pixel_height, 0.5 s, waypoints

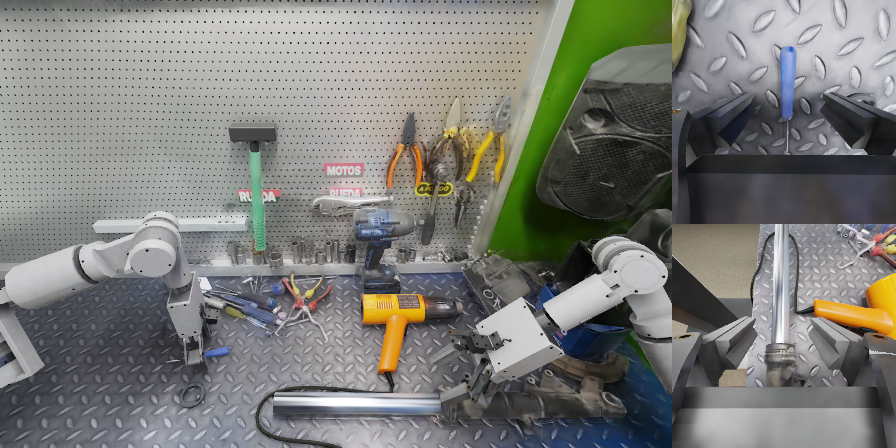R 195 570 327, -62 78 1, 0 -1 100, 60. L -304 658 447, -1 100 0, 23 0 -97, 72. Base. Camera 681, 0 56 83, 100 0 0

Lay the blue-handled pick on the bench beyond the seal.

R442379112500499500501 L207351021500500500459
